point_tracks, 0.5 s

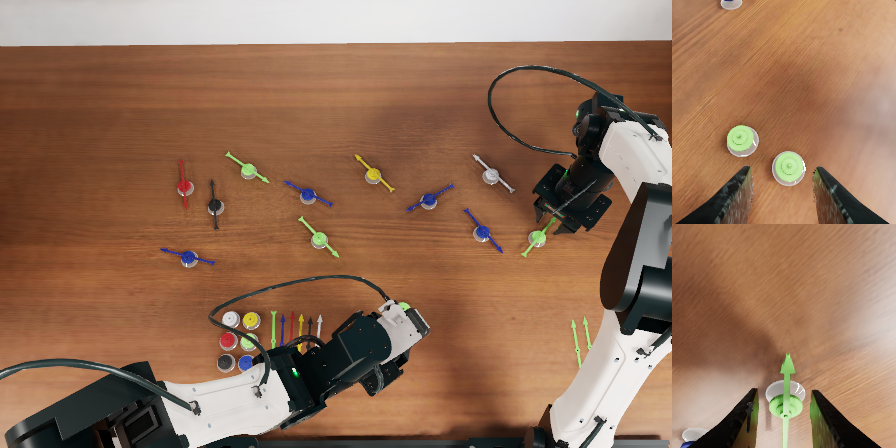R 355 -4 933, -5 46 89, 74 61 -28, 29. L 93 166 834, 63 -13 76, 54 77 -32, 34. Camera 897, -1 -38 -92
0: (582.5, 183.6, 0.826)
1: (538.7, 212.7, 0.939)
2: (563.7, 230.6, 0.926)
10: (348.6, 362.1, 0.743)
11: (409.5, 352.3, 0.826)
12: (388.1, 321.4, 0.843)

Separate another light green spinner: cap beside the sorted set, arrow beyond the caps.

0: (578.6, 188.6, 0.839)
1: (535.5, 216.6, 0.952)
2: (560.6, 234.8, 0.938)
10: (348.8, 362.3, 0.743)
11: (409.8, 352.5, 0.825)
12: (388.2, 321.3, 0.843)
